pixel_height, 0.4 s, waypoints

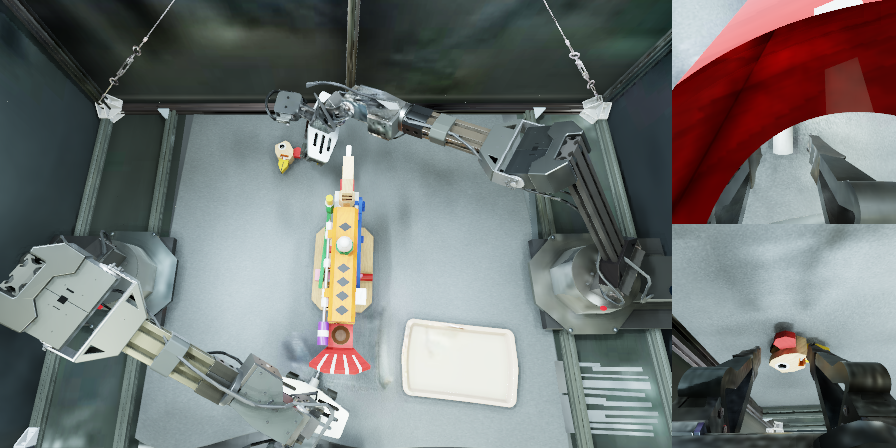R -70 779 446, -48 87 10, -18 1 -98, 40. L -48 799 -58, 4 100 9, 92 -1 -40, 33. Camera 828, 0 95 32, 100 0 0

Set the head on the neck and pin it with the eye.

R306146049500500500501 L312386015501499501501
